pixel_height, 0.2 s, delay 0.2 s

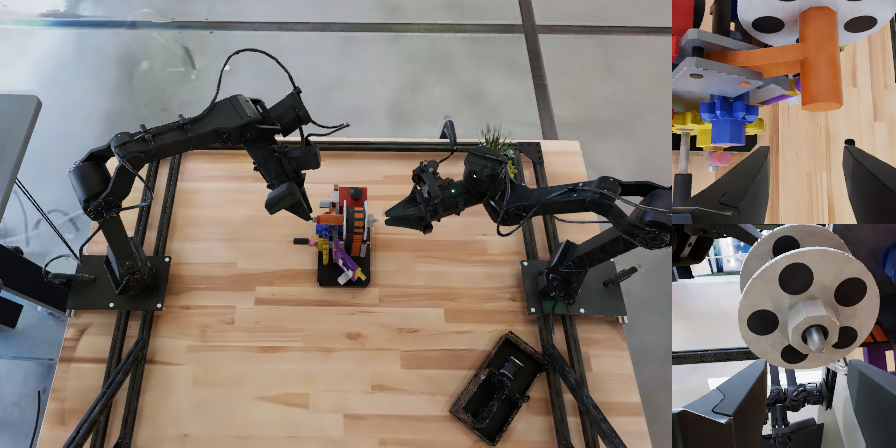R 105 823 380, -95 8 -29, 9 100 0, 33. L -58 826 395, 51 68 -53, -3 -60 -80, 29. Camera 1030, 0 91 41, 100 0 0

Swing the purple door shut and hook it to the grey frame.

R398225202500509487501 L305215183511498493501
